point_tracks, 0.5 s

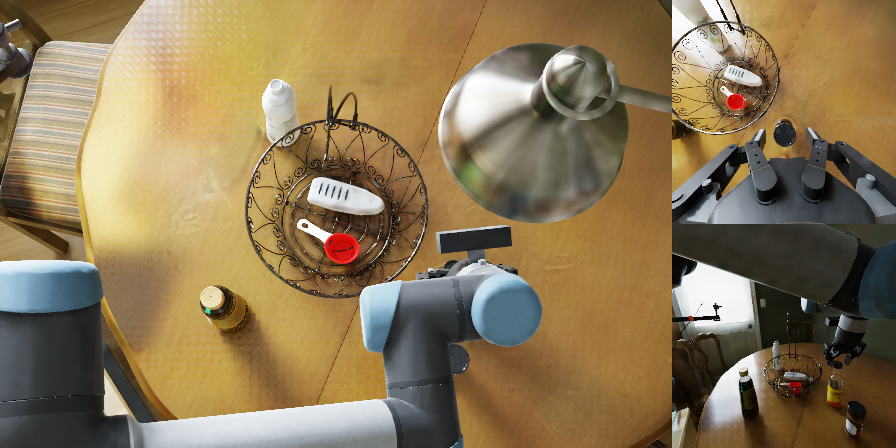R 176 73 1090, -4 -8 100, 99 -10 3, 61. Camera 1282, 0 -24 -97
0: (474.1, 286.8, 0.971)
1: (428.7, 276.7, 1.089)
2: (483.2, 270.9, 1.092)

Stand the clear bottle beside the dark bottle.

0: (471.9, 286.7, 0.983)
1: (444.3, 274.9, 1.102)
2: (463.0, 272.8, 1.103)
